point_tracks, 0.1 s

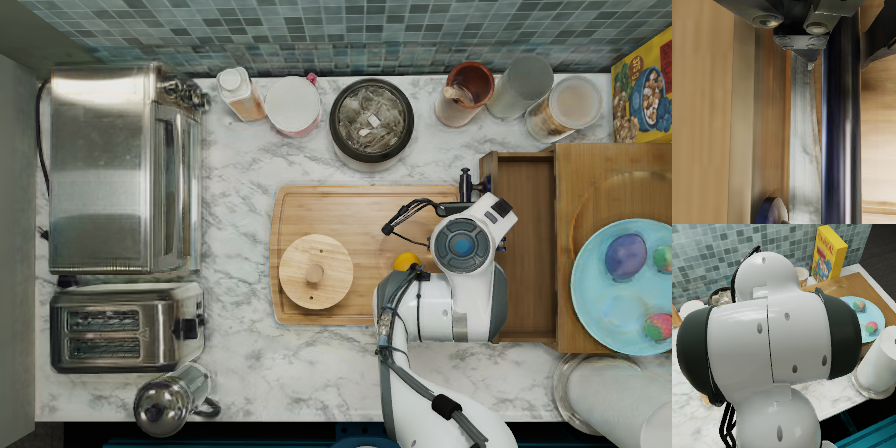R 260 39 961, 28 2 96, -96 1 28, 25. Camera 1051, -4 -4 -100
0: (464.7, 244.5, 0.846)
1: (477.9, 243.5, 0.954)
2: (454.5, 243.5, 0.967)

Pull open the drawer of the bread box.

0: (460.8, 244.2, 0.845)
1: (468.8, 244.0, 0.957)
2: (458.4, 243.9, 0.963)
